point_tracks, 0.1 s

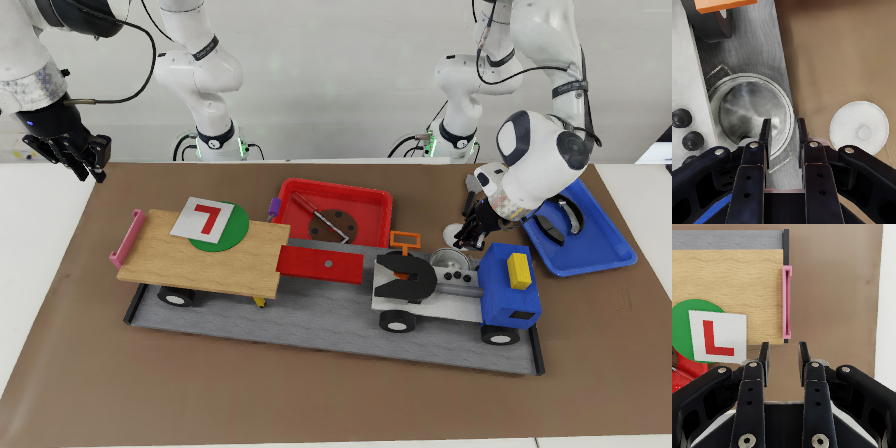R -435 -89 687, -4 58 81, -99 -11 3, 28. L 296 39 925, -29 49 82, 29 -78 56, 22. Camera 907, 3 -58 -81
0: (53.5, 119.9, 0.590)
1: (104.1, 175.4, 0.686)
2: (77.9, 172.5, 0.688)
10: (490.9, 215.0, 0.826)
11: (460.8, 233.5, 0.937)
12: (458.9, 247.5, 0.914)

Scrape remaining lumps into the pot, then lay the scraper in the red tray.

0: (53.4, 119.8, 0.590)
1: (104.0, 175.4, 0.686)
2: (77.9, 172.5, 0.688)
10: (485.9, 194.7, 0.820)
11: (462.3, 213.5, 0.937)
12: (462.5, 232.4, 0.910)
